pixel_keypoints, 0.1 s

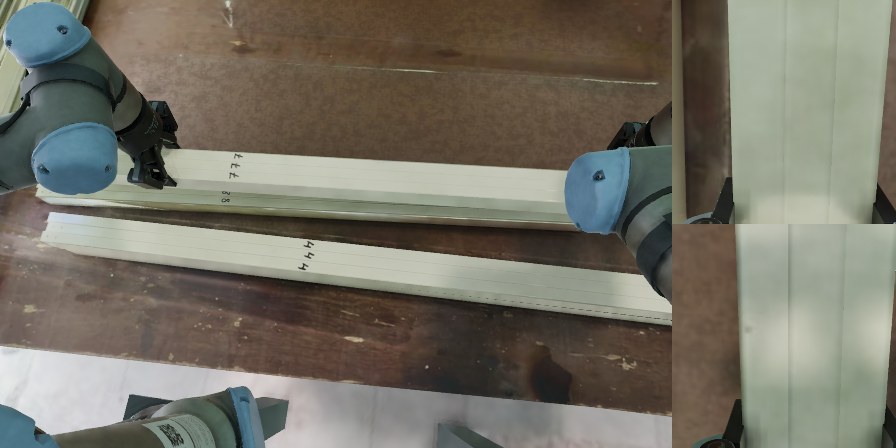R 418 -47 673, 8 33 94, -10 94 -32, 54. L -278 -97 745, 8 33 94, 10 -94 32, 54. Camera 783, -8 -33 -94

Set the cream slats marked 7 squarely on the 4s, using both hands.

R819416492770452484773483502 L301371495340412487335439505
